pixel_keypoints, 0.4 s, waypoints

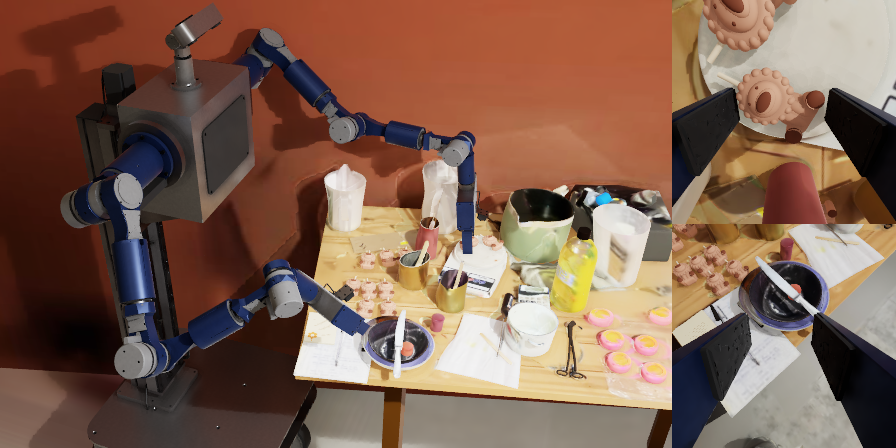R 40 210 1680, 49 40 77, 64 43 -63, 45. L 357 47 2116, 12 83 54, -19 55 -81, 65. Camera 1286, 0 -83 -56

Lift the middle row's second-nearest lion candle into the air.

R491618500508633501530658499 L621412469623484469628461466
